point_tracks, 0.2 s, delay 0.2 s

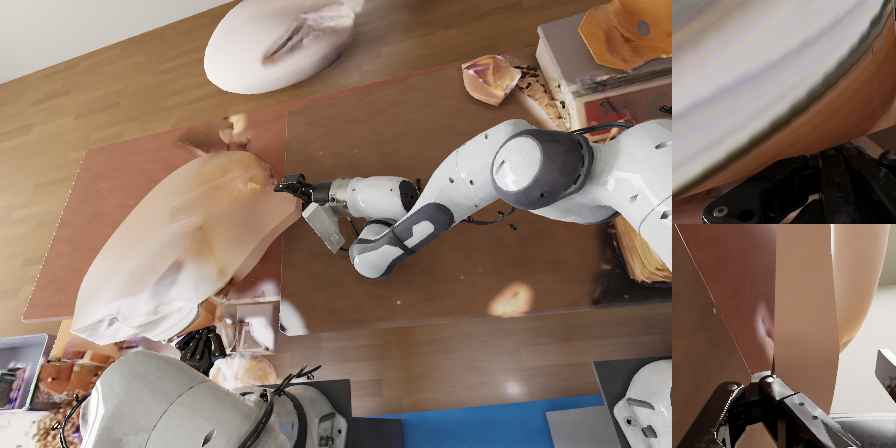R -128 -68 972, -81 -4 58, -45 -58 -68, 68. L -288 218 895, 21 -88 43, 93 5 -36, 0. Camera 856, -30 -44 -85
0: (322.9, 197.1, 0.902)
1: (294.3, 207.8, 1.002)
2: (275.2, 185.7, 0.942)
10: (192.8, 372.0, 0.844)
11: (215.4, 318.5, 0.891)
12: (208.3, 317.4, 0.898)

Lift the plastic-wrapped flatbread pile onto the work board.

0: (316.1, 197.0, 0.882)
1: (284.8, 202.7, 0.972)
2: (272.7, 192.1, 0.938)
10: (199.4, 372.7, 0.863)
11: (220.1, 319.8, 0.907)
12: (213.0, 318.6, 0.914)
